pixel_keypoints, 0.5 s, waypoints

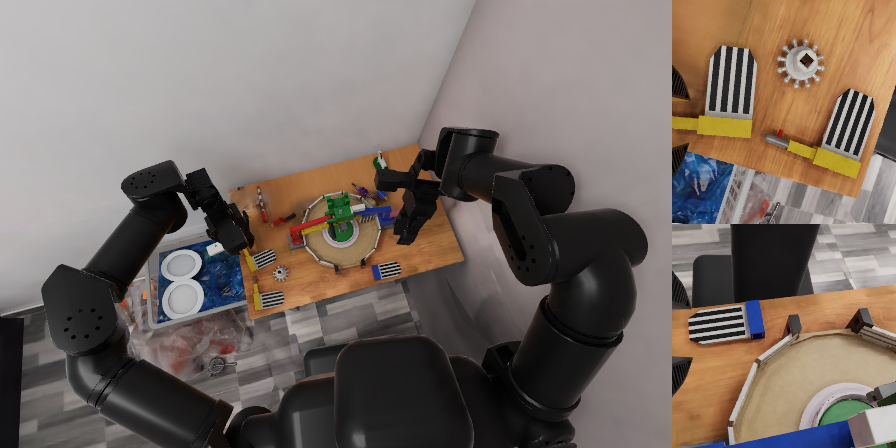R 171 33 824, -22 72 66, -8 -69 72, 31. L -255 61 859, 9 56 83, -85 47 -23, 27. Camera 908, -1 -31 -95

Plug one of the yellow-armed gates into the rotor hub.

R582466500567531496563507503 L389487514394533511413519513
